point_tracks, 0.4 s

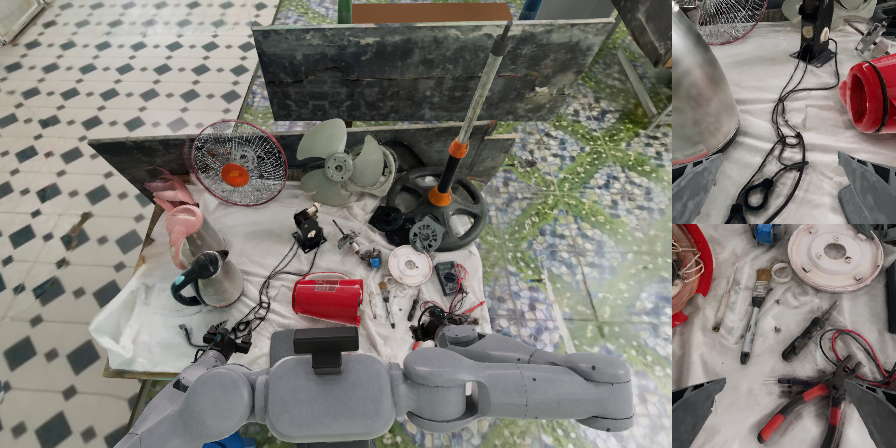R 282 316 1188, -17 0 99, 95 -26 16, 78. L -310 327 1185, 19 -39 90, 97 20 -12, 78. Camera 1329, -2 -52 -85
0: (440.8, 333.4, 1.069)
1: (410.0, 327.3, 1.180)
2: (438.1, 318.0, 1.196)
10: (221.3, 352.8, 1.077)
11: (253.5, 329.8, 1.179)
12: (224.4, 322.7, 1.191)

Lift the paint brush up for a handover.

0: (439.6, 327.7, 1.098)
1: (411.2, 323.6, 1.211)
2: (439.4, 316.1, 1.223)
